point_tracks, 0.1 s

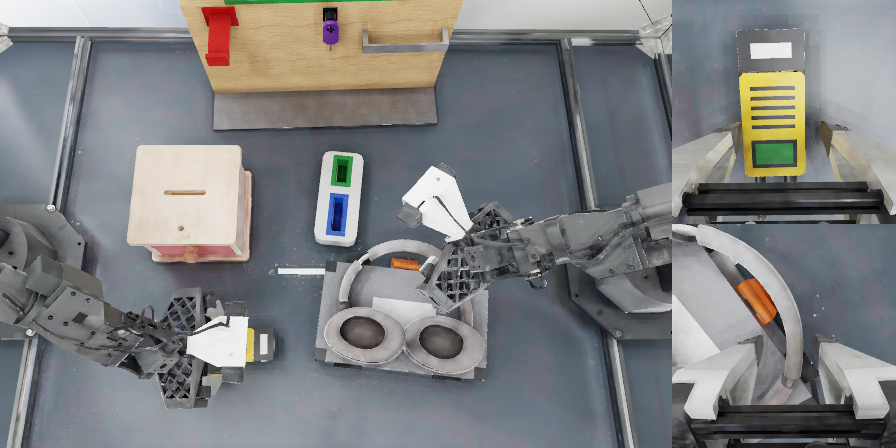R 145 51 727, -23 14 96, 64 -72 26, 40. L -170 181 742, 35 28 90, 0 95 -30, 62. Camera 792, 1 -30 -96
0: (481.6, 252.9, 0.612)
1: (426.1, 275.8, 0.720)
2: (451.1, 244.3, 0.735)
10: (164.1, 343.9, 0.634)
11: (216.2, 379.5, 0.730)
12: (219.8, 320.8, 0.754)

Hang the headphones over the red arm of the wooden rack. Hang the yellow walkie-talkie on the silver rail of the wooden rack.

0: (482.0, 253.5, 0.618)
1: (428.8, 275.6, 0.727)
2: (453.8, 245.0, 0.741)
10: (166.6, 341.5, 0.639)
11: (218.2, 376.4, 0.735)
12: (220.6, 318.3, 0.759)
